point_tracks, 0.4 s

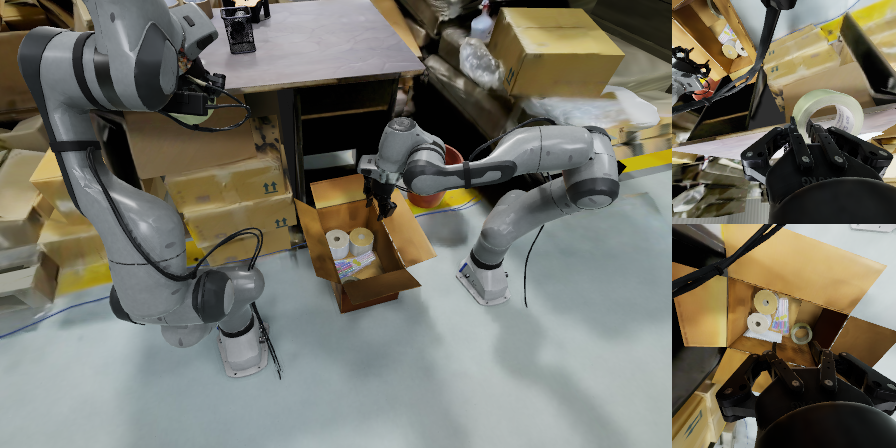R 127 -40 1130, -12 63 77, 52 70 -49, 61. L -284 -278 740, -2 6 100, -99 -10 -1, 21. Camera 1195, 0 -65 -76
0: (382.5, 186.1, 1.038)
1: (367.5, 203.7, 1.150)
2: (381.5, 220.5, 1.110)
10: (181.8, 67.6, 0.620)
11: (196.3, 95.4, 0.739)
12: (215.0, 97.3, 0.740)

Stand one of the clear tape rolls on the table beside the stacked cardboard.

0: (363.8, 206.4, 1.101)
1: (352.5, 220.3, 1.216)
2: (365.8, 236.7, 1.176)
10: (170.8, 21.4, 0.641)
11: (189.0, 55.4, 0.760)
12: (198.1, 54.9, 0.762)
